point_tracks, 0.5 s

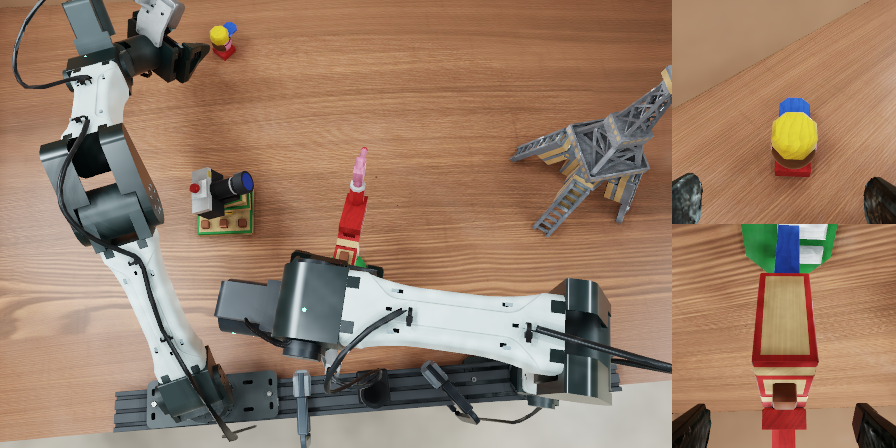R 6 63 710, 15 -21 97, -98 -20 11, 68. L -264 -330 932, 54 -50 68, 78 60 -18, 68. Camera 883, -1 -31 -95
0: (325.8, 301.4, 0.594)
1: (372.4, 277.0, 0.705)
2: (308.9, 263.7, 0.715)
10: (133.4, 56.9, 0.850)
11: (205.6, 51.2, 0.924)
12: (169.7, 25.0, 0.940)

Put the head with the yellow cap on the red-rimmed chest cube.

0: (325.3, 301.1, 0.592)
1: (371.5, 276.9, 0.703)
2: (308.0, 263.5, 0.712)
10: (145.5, 59.3, 0.876)
11: (215.8, 54.6, 0.948)
12: (182.1, 28.8, 0.966)
